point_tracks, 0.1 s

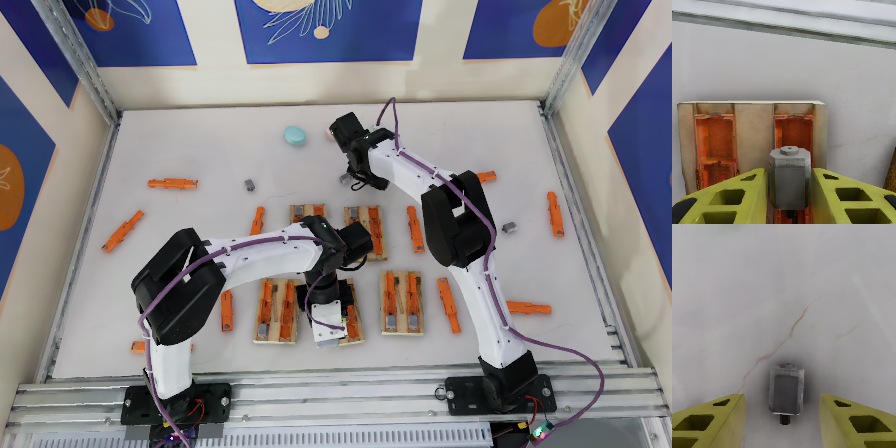R 92 -119 1140, 20 4 98, 89 41 -20, 36. L -13 195 944, 10 74 67, -98 17 -5, 19. Camera 954, -2 -51 -86
0: (367.7, 166.6, 1.022)
1: (363.8, 170.0, 1.145)
2: (385.1, 179.0, 1.134)
10: (322.2, 283.0, 0.864)
11: (319.6, 324.2, 0.943)
12: (338.8, 320.6, 0.945)

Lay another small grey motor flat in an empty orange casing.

0: (367.8, 166.5, 1.022)
1: (363.8, 170.0, 1.145)
2: (385.2, 179.1, 1.134)
10: (322.4, 287.3, 0.864)
11: (321.3, 329.3, 0.941)
12: (334.7, 327.1, 0.943)
